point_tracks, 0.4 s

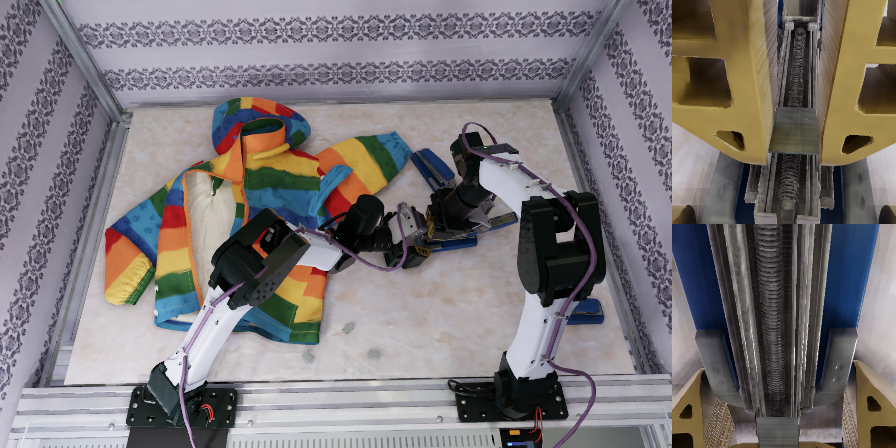R 205 14 1026, -37 51 78, 14 86 -50, 10. L 190 35 1060, 91 3 41, 20 85 -49, 59. Camera 953, -1 -49 -87
0: (464.3, 199.6, 0.933)
1: (430.2, 224.4, 1.034)
2: (433.6, 236.6, 1.019)
10: (374.3, 239.2, 1.011)
11: (427.2, 255.7, 1.041)
12: (417.1, 224.7, 1.080)

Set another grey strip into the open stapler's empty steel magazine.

0: (465.5, 195.9, 0.923)
1: (431.8, 223.4, 1.021)
2: (434.1, 231.5, 1.011)
10: (374.2, 239.8, 1.011)
11: (426.0, 253.9, 1.045)
12: (417.6, 228.3, 1.077)
